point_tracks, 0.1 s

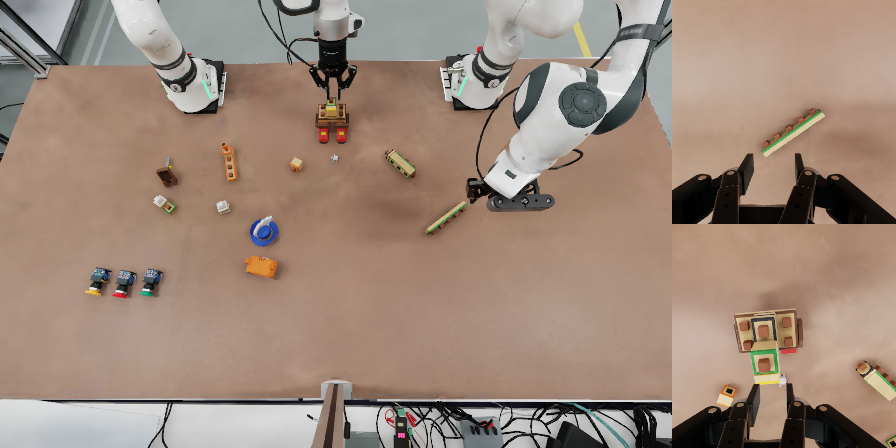R -6 -395 928, 2 54 84, 100 6 -6, 31. L 377 -65 783, 2 33 94, -100 2 1, 46. Camera 928, -2 -33 -94
0: (332.8, 55.5, 0.828)
1: (325.7, 94.9, 0.930)
2: (342.1, 95.4, 0.927)
10: (505.8, 176.4, 0.670)
11: (469.2, 199.0, 0.784)
12: (494.8, 198.4, 0.783)

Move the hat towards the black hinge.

0: (317.0, 63.3, 0.802)
1: (311.9, 101.7, 0.907)
2: (328.4, 103.3, 0.901)
10: (505.9, 176.5, 0.670)
11: (469.4, 199.0, 0.784)
12: (494.8, 198.5, 0.783)
